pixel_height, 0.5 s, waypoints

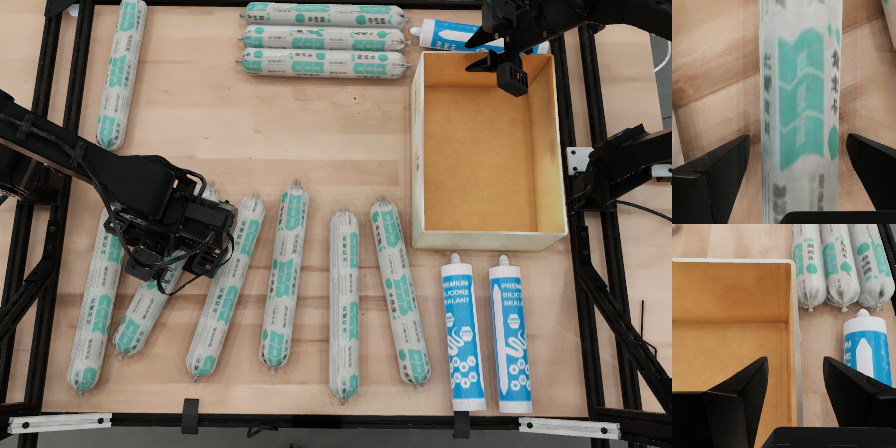R 227 811 495, -63 78 3, 4 -1 100, 36. L -254 895 179, -13 96 -23, -91 -3 41, 64. Camera 915, 1 97 25, 100 -1 0

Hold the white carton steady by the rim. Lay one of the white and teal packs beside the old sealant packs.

R470057102500501500464 L172257022500501500436
